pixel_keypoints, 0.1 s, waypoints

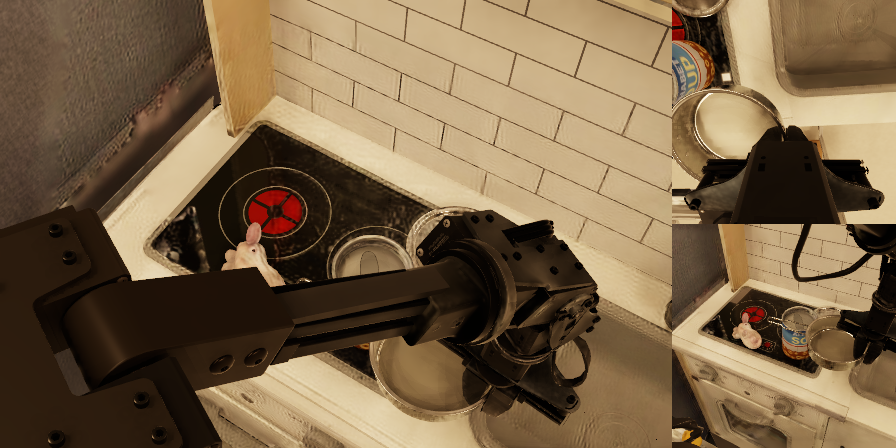R 106 114 565, -5 54 84, 79 54 -30, 5. Camera 640, 0 -57 -82

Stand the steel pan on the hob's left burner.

R695615484641723486666749488
